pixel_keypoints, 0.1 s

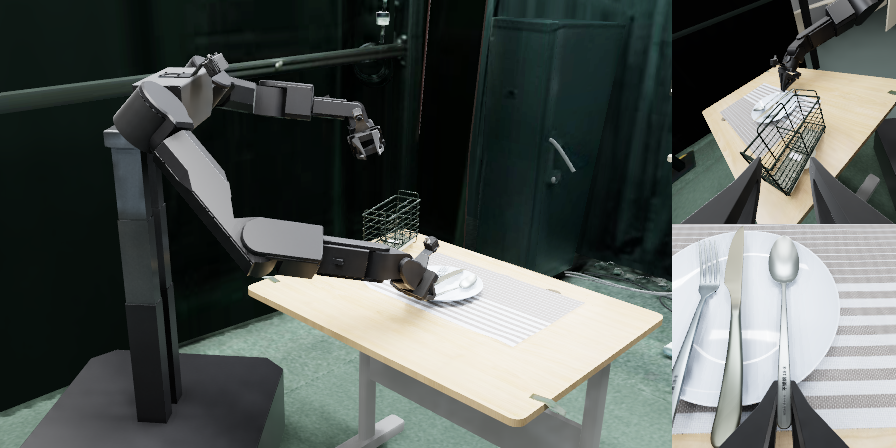R 220 164 1790, 54 47 70, 68 25 -69, 9. L 103 -201 2204, 15 53 -84, -94 33 3, 36. Camera 802, 0 -94 -34

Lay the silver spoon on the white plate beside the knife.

R569571501591602499597606503 L528369500525402500546390500
